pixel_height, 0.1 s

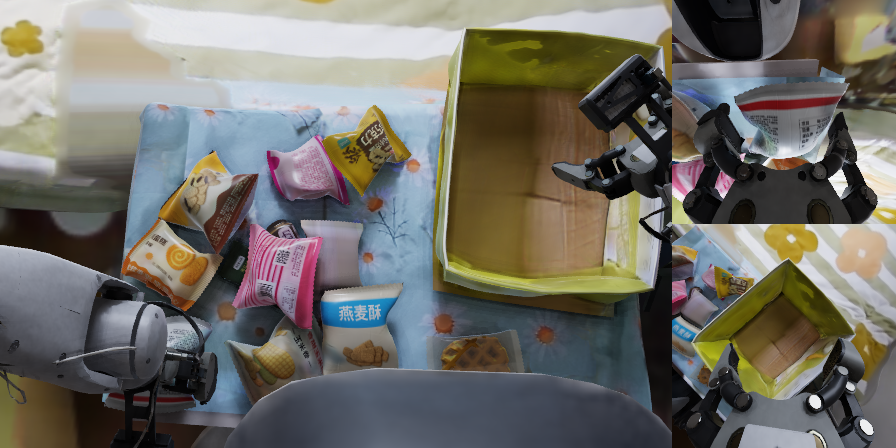R 280 823 239, -44 72 54, 74 -5 67, 121. L -222 1025 -30, 1 98 -19, -100 3 8, 120. Camera 1054, 0 99 16, 100 0 0

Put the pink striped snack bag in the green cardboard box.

R561141224497495492500 L157377051500499500501
